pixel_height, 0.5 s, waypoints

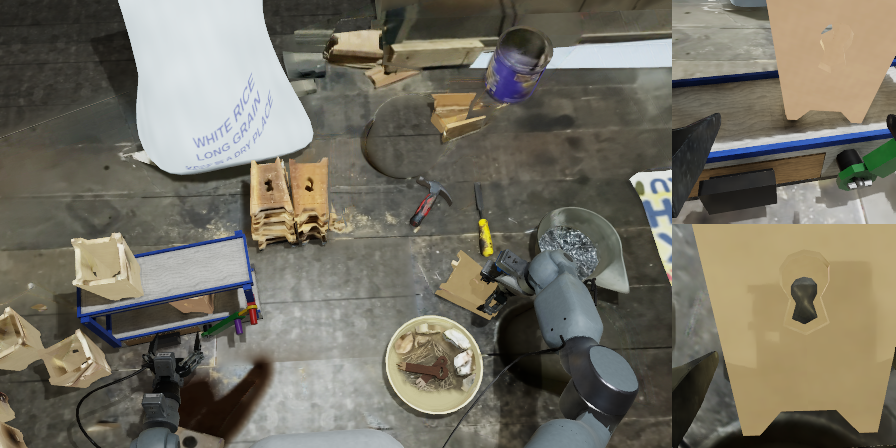R 412 1425 470, -23 96 14, 53 0 85, 100. L -380 1358 346, -4 34 94, 100 0 4, 96. Camera 1494, 1 90 43, 100 -1 0

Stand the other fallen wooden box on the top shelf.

R484296043499501499460 L131371108499467500501
